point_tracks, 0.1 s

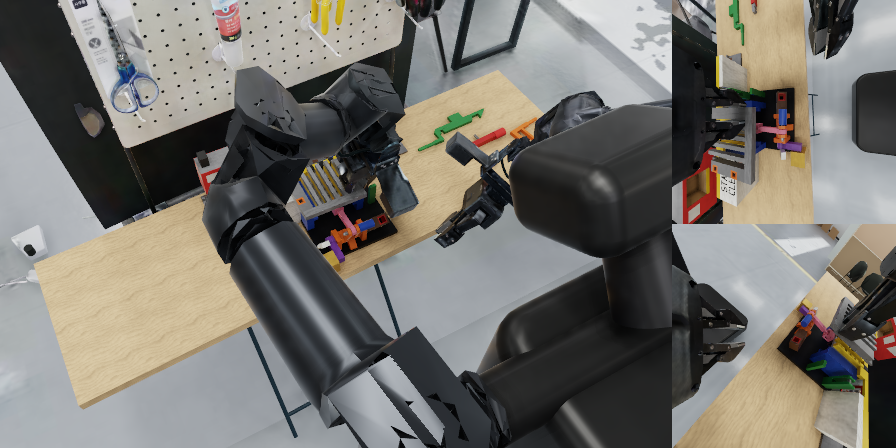R 206 21 1114, -61 60 52, 24 -49 84, 22. L 36 -78 1090, -13 36 93, -90 36 -26, 21. Camera 1080, 0 -56 -83
0: (492.8, 195.9, 1.051)
1: (444.3, 241.1, 1.097)
2: (446.1, 229.9, 1.132)
10: (366.9, 151.2, 0.979)
11: (345.6, 185.7, 1.085)
12: (365.5, 178.0, 1.096)

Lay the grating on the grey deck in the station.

0: (499.3, 182.1, 1.054)
1: (454.2, 230.2, 1.103)
2: (455.0, 218.1, 1.137)
10: (375.5, 151.6, 0.989)
11: (358.5, 183.5, 1.098)
12: (368.0, 179.8, 1.103)
